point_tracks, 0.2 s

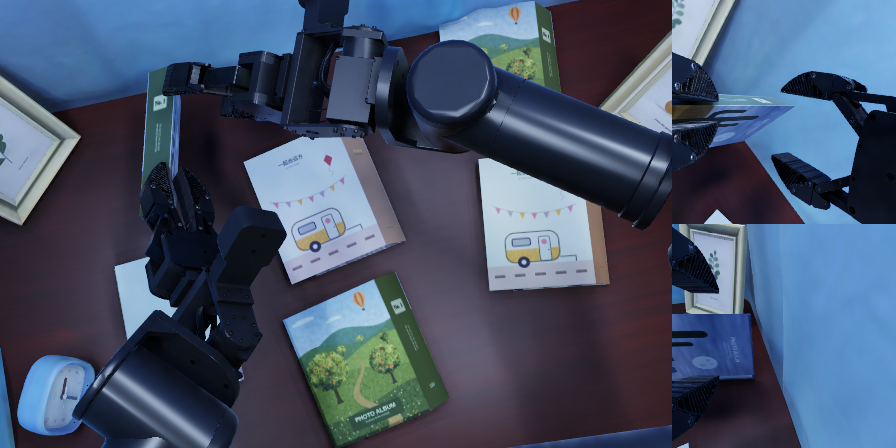R -160 -149 832, -73 -7 68, 66 17 73, 74. L -188 -51 818, -32 -73 60, 79 15 60, 18. Camera 950, 0 -18 -98
0: (267.2, 89.6, 0.751)
1: (164.1, 82.2, 0.797)
2: (229.1, 106.7, 0.866)
10: (191.7, 259.8, 0.746)
11: (186.4, 182.6, 0.829)
12: (155.2, 176.4, 0.807)

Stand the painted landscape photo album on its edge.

0: (267.8, 89.1, 0.752)
1: (165.3, 81.8, 0.799)
2: (229.8, 105.9, 0.867)
10: (193.5, 260.3, 0.747)
11: (180.5, 181.8, 0.825)
12: (164.3, 178.5, 0.813)
